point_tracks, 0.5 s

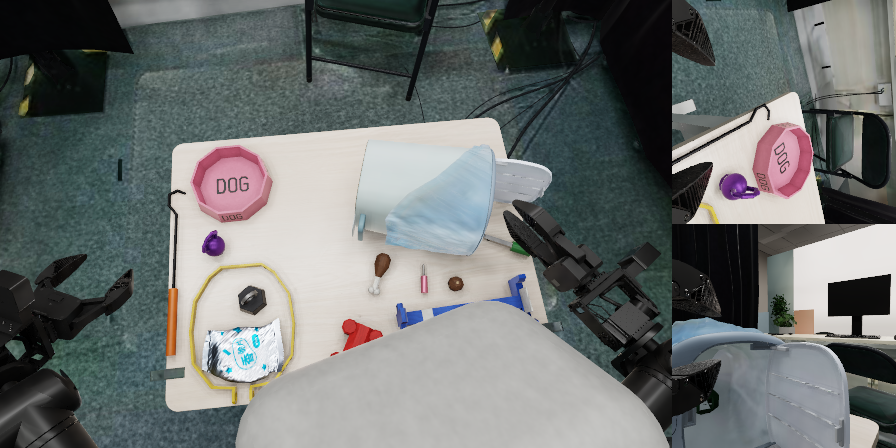R 322 -25 769, -59 -74 32, 5 37 93, 44. L -425 69 801, 25 -57 79, 96 27 -11, 92. Camera 914, 0 -31 -95
0: (563.3, 260.7, 0.730)
1: (519.1, 202.9, 0.740)
2: (507.1, 216.9, 0.799)
10: (64.1, 305.9, 0.707)
11: (138.7, 268.8, 0.795)
12: (85.3, 252.1, 0.807)

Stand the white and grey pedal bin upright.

0: (546.9, 244.5, 0.744)
1: (503.3, 188.6, 0.756)
2: (493.6, 202.1, 0.809)
10: (62.0, 304.8, 0.706)
11: (139.5, 275.7, 0.800)
12: (88.1, 248.2, 0.804)
